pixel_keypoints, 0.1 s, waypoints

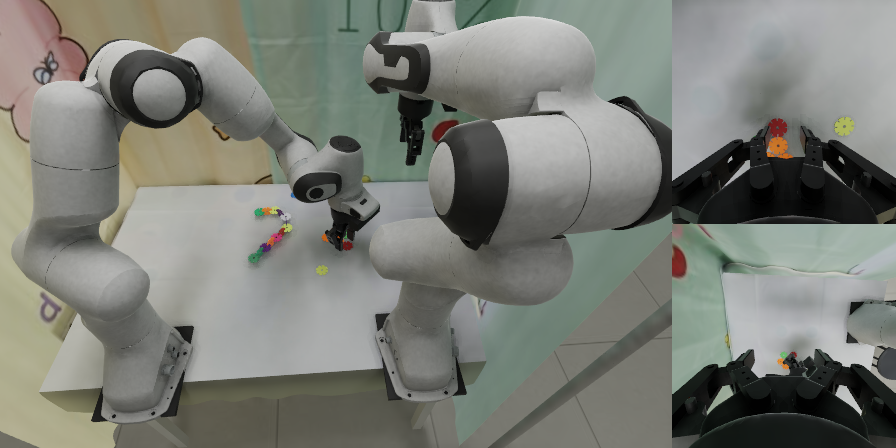R 171 -177 912, -1 68 74, 4 74 -68, 85. L 26 46 1073, 2 68 73, -66 56 -51, 42. Camera 863, 0 -67 -74

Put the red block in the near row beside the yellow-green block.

L512481507504534508518515507
